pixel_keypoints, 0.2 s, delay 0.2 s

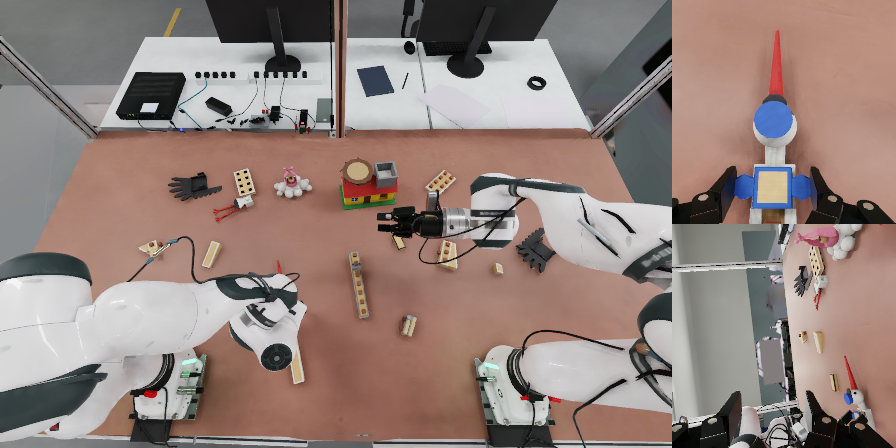R 132 -4 861, -98 -3 20, 16 53 83, 57. L -174 275 993, -12 -7 99, 97 -23 10, 63. Camera 1046, -1 -44 -90

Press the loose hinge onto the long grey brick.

R586499500544486496544509504 L447640504465614505435625502
